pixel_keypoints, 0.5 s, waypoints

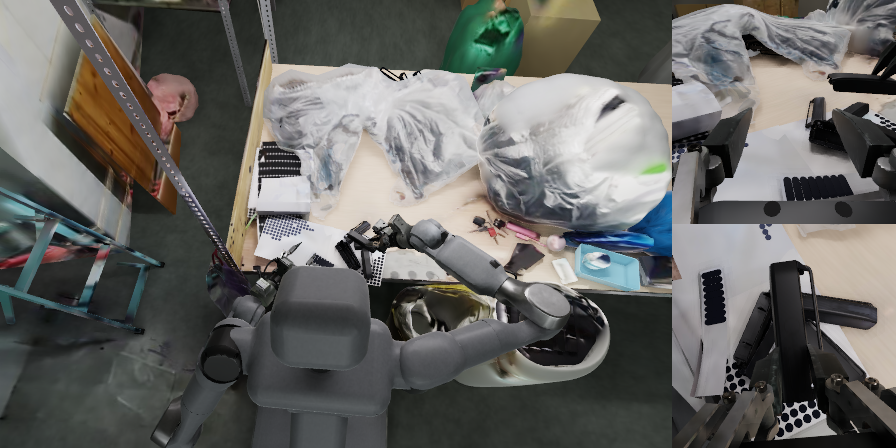R 122 69 1340, -50 12 86, 53 -74 41, 23. L -102 90 1291, 59 -63 51, 80 55 -24, 65. Camera 1342, 2 -46 -89

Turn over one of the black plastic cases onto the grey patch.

R554509493532525490533513486 L458571498492549490477528490
